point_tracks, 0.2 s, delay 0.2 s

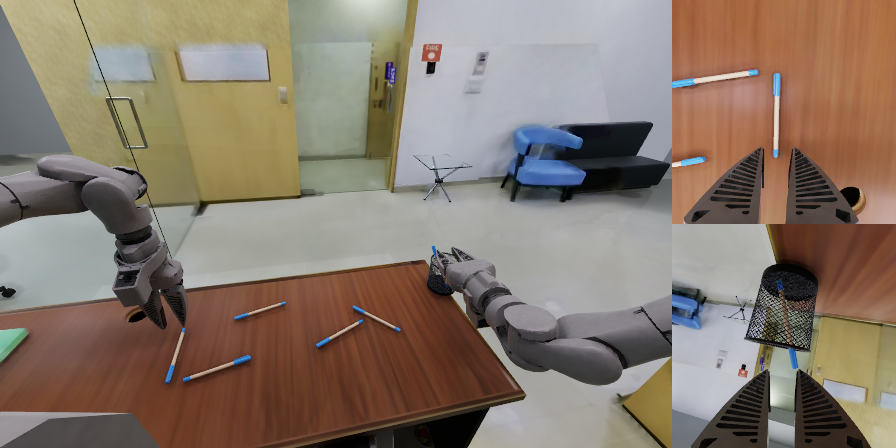R 309 82 755, -1 -31 95, -98 18 5, 34. L -388 231 645, -1 86 51, -98 11 -19, 35. Base. Camera 589, 0 -86 -51
0: (467.1, 274.2, 0.641)
1: (456.6, 251.6, 0.754)
2: (437.3, 255.0, 0.756)
10: (156.4, 283.3, 0.584)
11: (160.3, 323.1, 0.640)
12: (185.6, 319.1, 0.650)
base: (0.000, 0.000, 0.000)

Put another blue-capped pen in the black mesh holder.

0: (470.8, 261.7, 0.607)
1: (452.0, 250.4, 0.729)
2: (433.0, 255.8, 0.722)
10: (156.4, 283.3, 0.584)
11: (160.2, 323.1, 0.640)
12: (185.7, 319.0, 0.651)
